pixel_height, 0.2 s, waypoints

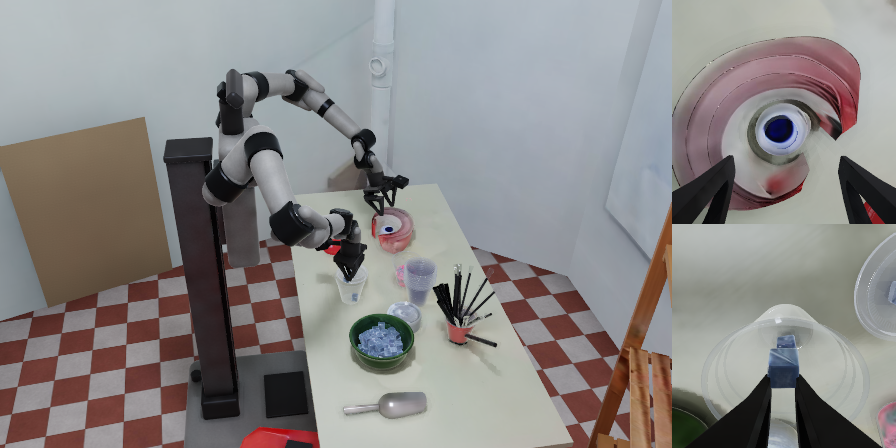R 42 1195 1474, 0 100 -2, 44 1 90, 15. L 167 1159 1788, 31 93 -21, -56 0 -83, 66. Camera 1285, 0 56 83, 100 0 0

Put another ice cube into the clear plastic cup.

R350280075500500500494 L386208126500500500499
